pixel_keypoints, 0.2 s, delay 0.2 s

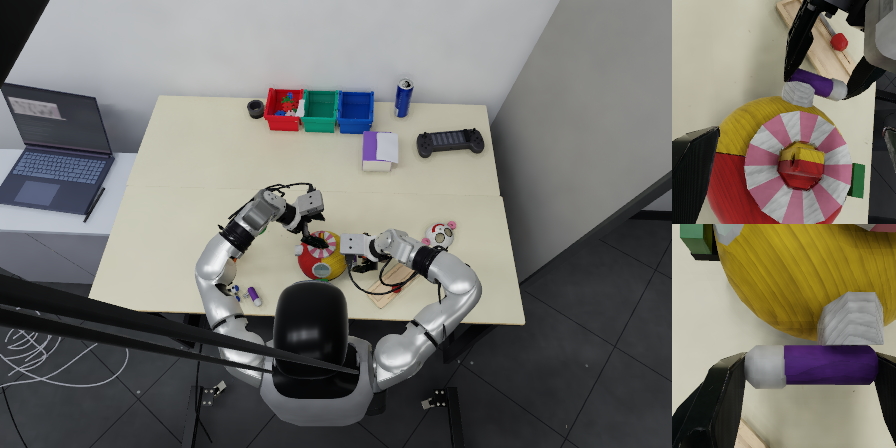R 48 89 1028, -50 29 81, 3 -93 36, 59. L -31 18 972, 74 36 57, 13 75 -64, 83. Camera 1058, -2 -47 -88

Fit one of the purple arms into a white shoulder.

R544555499518564518517541492 L448484500490534503485490498
